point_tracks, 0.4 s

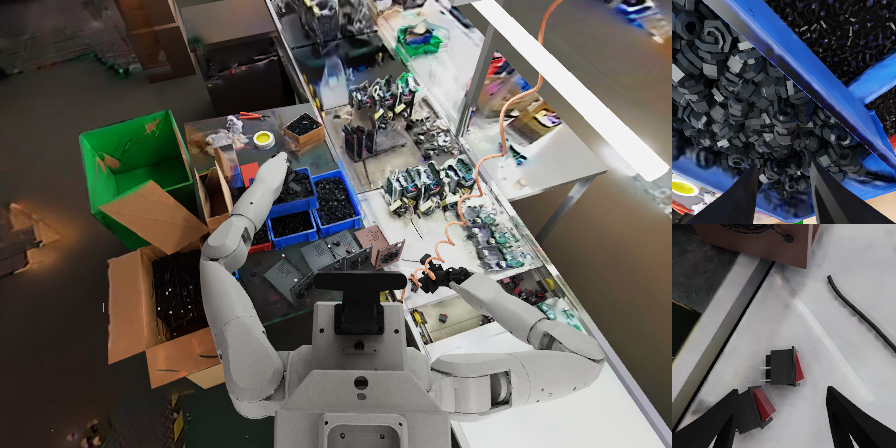R 335 217 1572, -53 10 84, 69 -53 49, 58. L -226 -141 1623, -13 38 92, -54 75 -38, 35. Camera 1475, -2 -55 -84
0: (442.9, 279.0, 1.470)
1: (414.3, 284.2, 1.552)
2: (425.8, 272.7, 1.591)
10: (281.1, 175.5, 1.513)
11: (277.1, 194.7, 1.613)
12: (285.1, 185.1, 1.634)

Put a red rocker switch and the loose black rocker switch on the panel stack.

0: (441.1, 276.5, 1.478)
1: (413.5, 285.0, 1.557)
2: (423.5, 272.0, 1.598)
10: (281.1, 175.2, 1.513)
11: (277.0, 194.5, 1.612)
12: (285.1, 184.7, 1.634)
